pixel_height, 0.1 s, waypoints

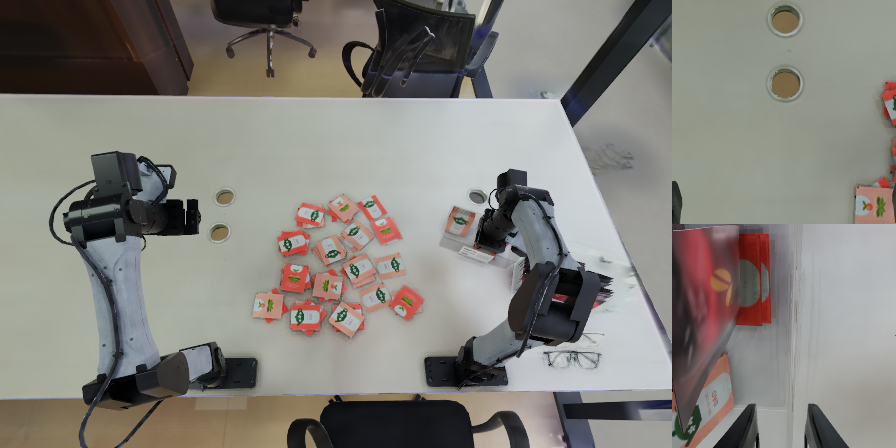R 407 865 403, 2 100 8, -35 8 -93, 24. L -323 664 358, -2 88 48, 100 0 3, 98. Camera 969, 2 89 46, 100 -2 0

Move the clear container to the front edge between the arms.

R478248073496500501499 L173217305500500500500
